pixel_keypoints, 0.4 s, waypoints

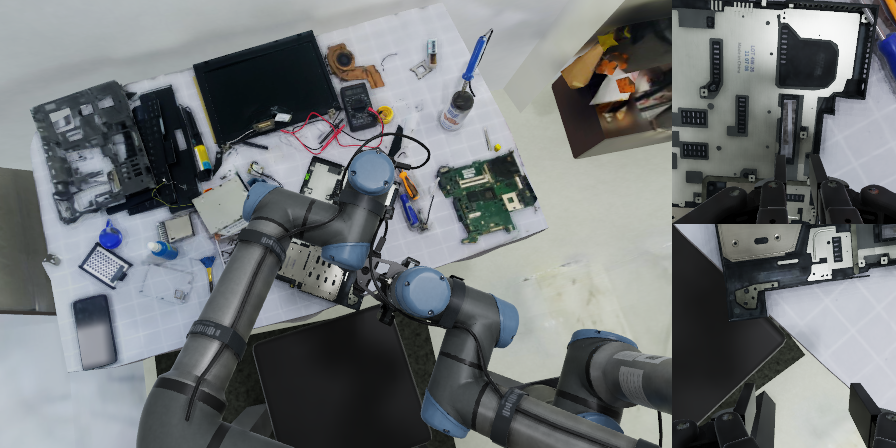R 122 145 981, -4 14 99, 44 -89 15, 64. L 58 -22 1034, 0 20 98, 97 24 -5, 18. Camera 1111, 0 -19 -98

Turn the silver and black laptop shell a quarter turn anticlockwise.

R525611541515638535527589536 L566446533565471530552465530
